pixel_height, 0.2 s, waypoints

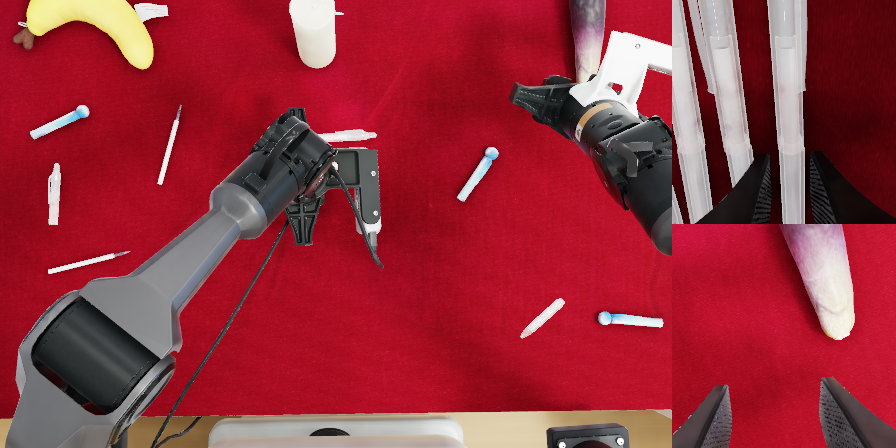R 272 767 194, 3 87 49, 97 10 -24, 42. L -47 838 93, -3 100 -2, 5 -1 -100, 17. Camera 853, -1 100 5, 100 1 0

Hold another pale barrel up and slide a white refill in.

R579101079493524509501 L300180043499498500499
